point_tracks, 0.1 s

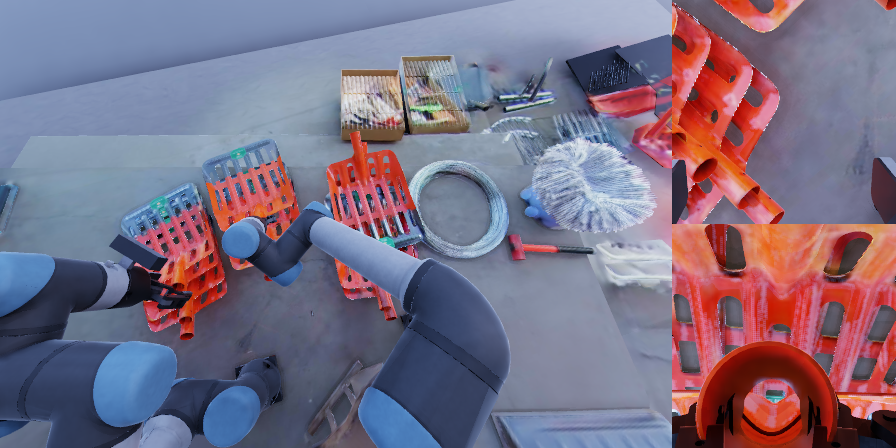R -264 -5 763, -19 -15 97, -91 39 -12, 26. L -386 147 520, -1 28 96, 89 44 -12, 85. Camera 897, 0 -30 -95
0: (253.3, 228.5, 0.647)
1: (265.7, 220.1, 0.766)
2: (252.9, 225.3, 0.760)
10: (125.9, 286.1, 0.405)
11: (190.0, 297.4, 0.514)
12: (154.3, 276.2, 0.527)

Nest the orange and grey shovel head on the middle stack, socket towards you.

0: (251.1, 228.3, 0.646)
1: (260.2, 220.9, 0.763)
2: (254.6, 223.1, 0.761)
10: (125.8, 286.1, 0.405)
11: (189.9, 297.4, 0.514)
12: (154.2, 276.2, 0.526)
